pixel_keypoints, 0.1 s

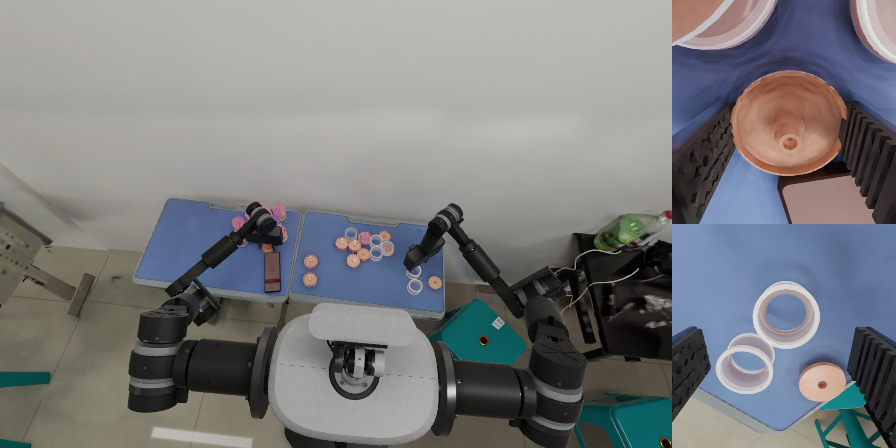R 304 151 1314, -2 50 87, 83 -48 29, 69. L -279 91 1430, -1 50 87, 99 11 -5, 49. Camera 1301, 1 -50 -87

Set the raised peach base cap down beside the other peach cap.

R588539500570570499590550501 L427512500439535500425532500
